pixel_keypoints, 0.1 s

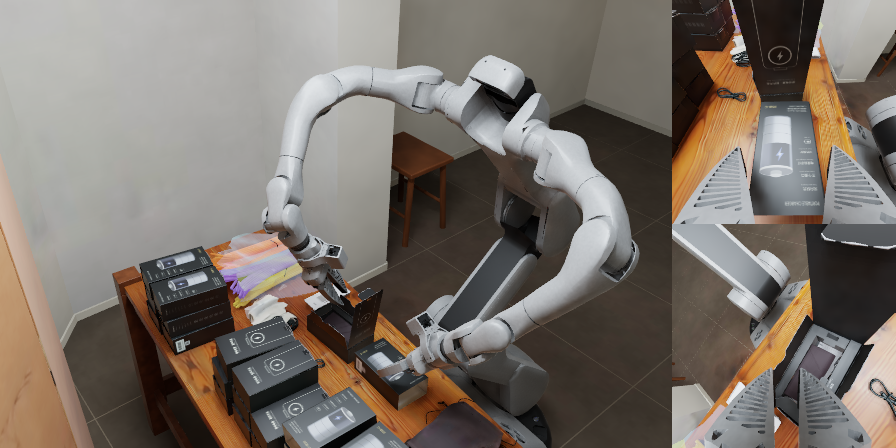R 13 199 1852, 43 63 65, -28 77 -57, 32. L 162 355 1708, -39 32 86, 80 -34 49, 113. Base. Head 0 49. Camera 1353, 0 -83 -56

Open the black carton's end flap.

R486571497503597500501617502 L586696500583688501542724499 B500500500 E500499
